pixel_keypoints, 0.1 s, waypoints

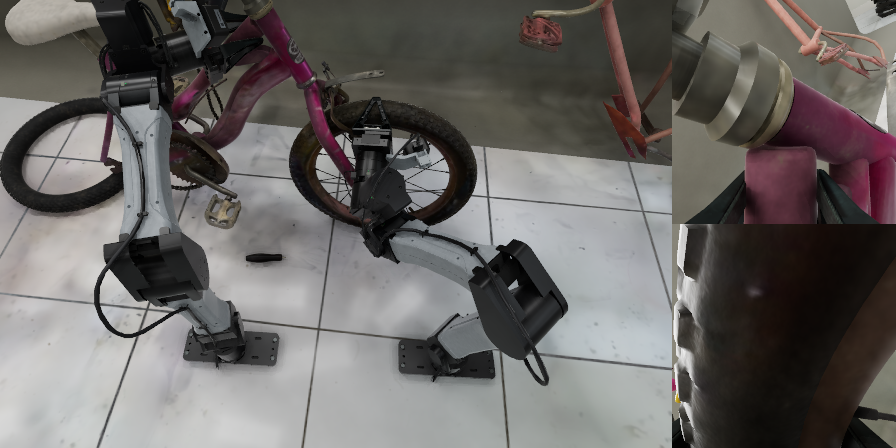R 76 -203 746, 13 -97 22, 16 24 96, 57. L -137 -307 649, 88 -40 25, 39 92 11, 33. Camera 918, 0 -49 -87

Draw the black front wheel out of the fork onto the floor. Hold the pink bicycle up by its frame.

R535413450542306467542321419 L320230467398201467392182472
